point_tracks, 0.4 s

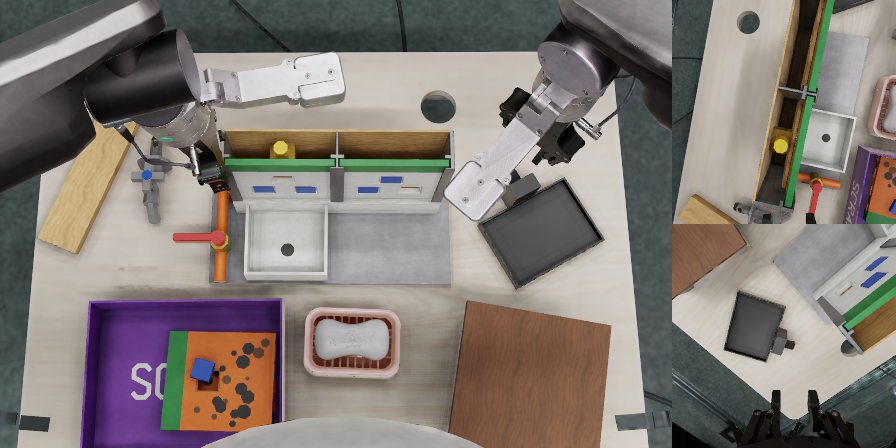R 206 -86 889, 0 24 97, -74 -65 16, 26. L -129 -77 910, 11 16 98, 21 96 -18, 33. Camera 1092, 0 -25 -97
0: (558.8, 100.4, 0.773)
1: (546.6, 157.3, 0.885)
2: (513.3, 129.9, 0.893)
10: (185.7, 123.3, 0.792)
11: (222.3, 176.7, 0.905)
12: (213.2, 130.5, 0.914)

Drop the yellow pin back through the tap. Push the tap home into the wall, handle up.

0: (487.3, 97.9, 0.774)
1: (487.5, 149.9, 0.888)
2: (449.3, 127.6, 0.894)
10: (140.7, 142.7, 0.791)
11: (192.4, 185.8, 0.905)
12: (173.4, 141.3, 0.913)
